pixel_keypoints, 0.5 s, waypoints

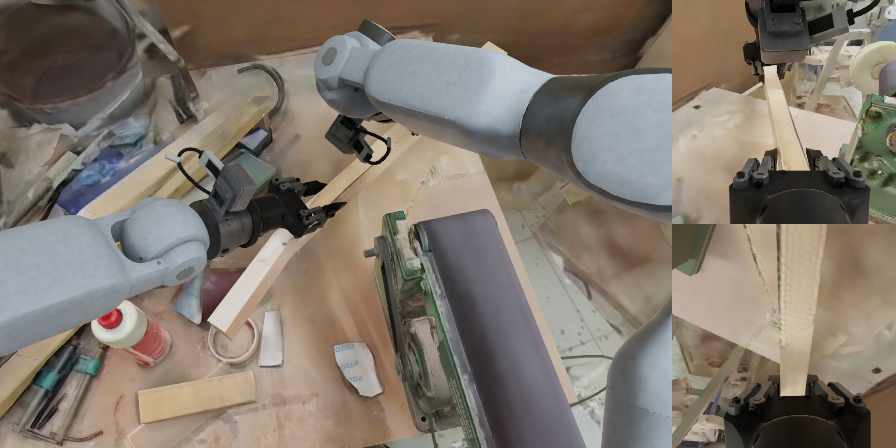R 139 -178 839, 38 -2 92, -74 -60 29, 28. L -2 -45 766, 67 -21 71, 59 73 -34, 37. Camera 883, 0 -43 -90

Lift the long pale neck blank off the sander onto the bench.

R551335679566350668557345655 L475488675517463674509454654
